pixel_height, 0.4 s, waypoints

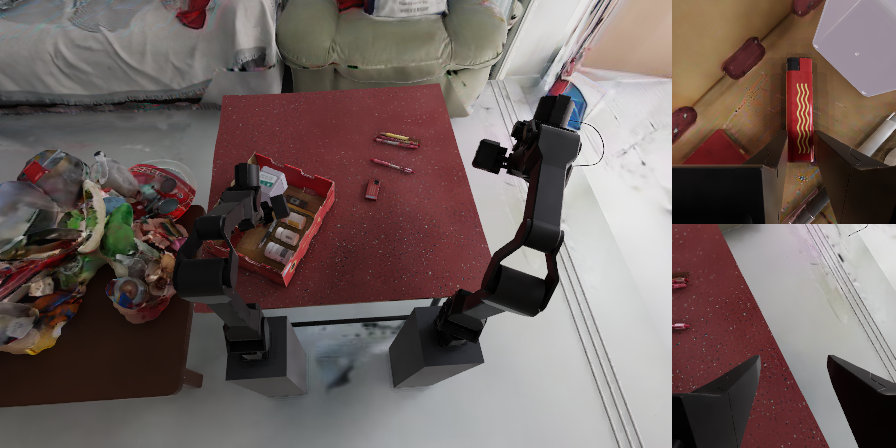R 397 658 509, 20 86 46, 92 -1 -39, 50. L -232 850 494, -13 92 38, 94 -1 34, 16. Camera 879, -1 87 49, 100 1 0

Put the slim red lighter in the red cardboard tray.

R511171221500500500501 L256221024500500500514
